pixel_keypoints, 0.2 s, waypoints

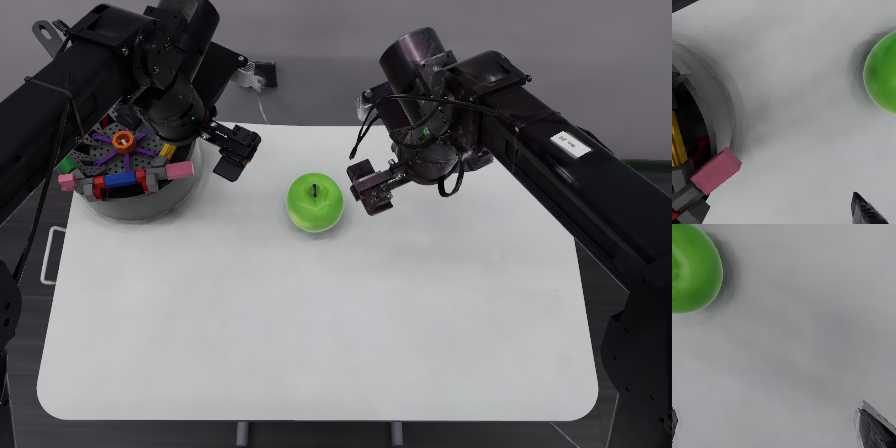R 88 -49 778, -11 25 96, 89 -40 21, 87. L -163 -91 790, 7 26 96, 88 45 -18, 86. Camera 841, 2 -42 -91

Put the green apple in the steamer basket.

R632398470560476476643426474 L357330514421429507352361515
